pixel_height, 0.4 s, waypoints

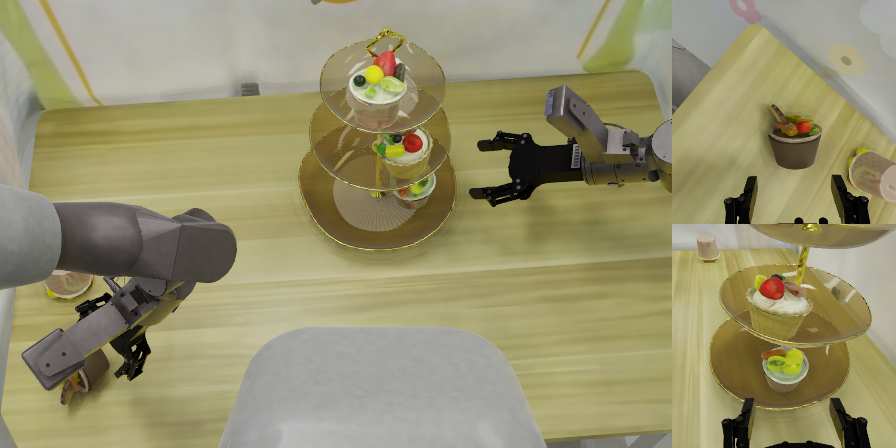R 202 939 664, -87 44 23, 21 -8 97, 70. L -285 954 411, -51 86 1, -61 -38 69, 69. Camera 1047, 0 85 52, 100 0 0

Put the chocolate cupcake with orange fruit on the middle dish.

R483169108500500500501 L083363034491500499501
